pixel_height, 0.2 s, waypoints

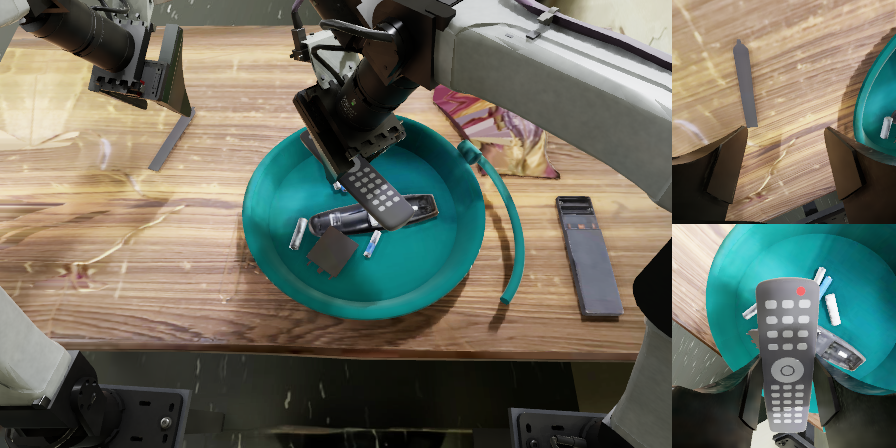R 1 459 307, -38 91 19, 77 19 61, 48. L -268 475 432, 32 88 34, 91 -19 -36, 82. Camera 599, -2 90 44, 100 2 0

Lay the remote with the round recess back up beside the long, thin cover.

R336148161504513531455 L178109139491502481501
